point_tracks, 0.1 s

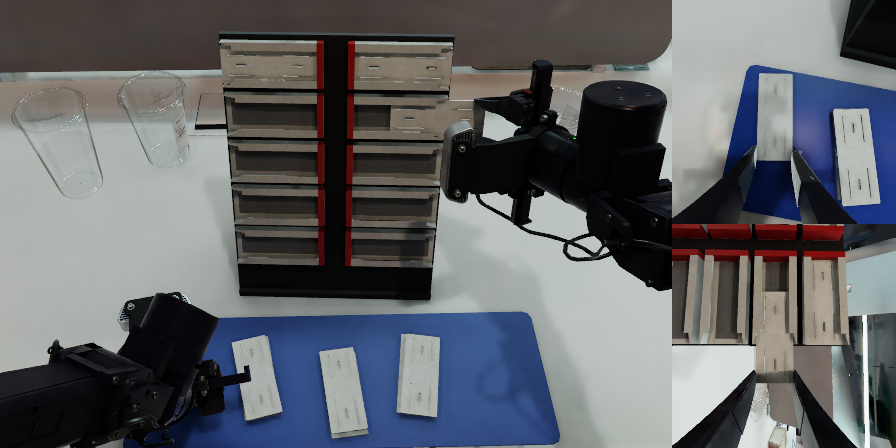R 157 -109 706, -47 -44 77, 0 -86 -50, 38. L -180 188 749, -9 19 98, 98 -16 12, 42. Camera 708, -1 -64 -77
0: (564.6, 164.4, 0.614)
1: (479.8, 147.2, 0.721)
2: (485.7, 96.2, 0.691)
10: (159.3, 395.9, 0.632)
11: (204.5, 384.4, 0.753)
12: (149.6, 394.7, 0.745)

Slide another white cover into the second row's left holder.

0: (551.7, 164.7, 0.614)
1: (469.7, 142.2, 0.718)
2: (474.5, 101.1, 0.695)
10: (159.5, 396.0, 0.632)
11: (198.2, 385.7, 0.752)
12: (156.3, 393.6, 0.746)
